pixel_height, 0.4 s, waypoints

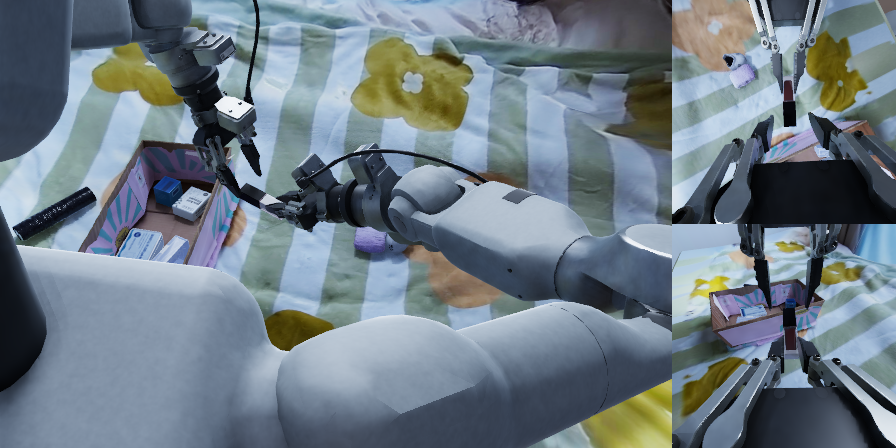R -89 825 757, -69 54 47, 56 0 83, 20. L -134 803 785, 33 92 -20, -52 0 -85, 49. Camera 1006, 1 75 66, 100 -1 0

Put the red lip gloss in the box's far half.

R275205181500500500487 L254193183500500499501
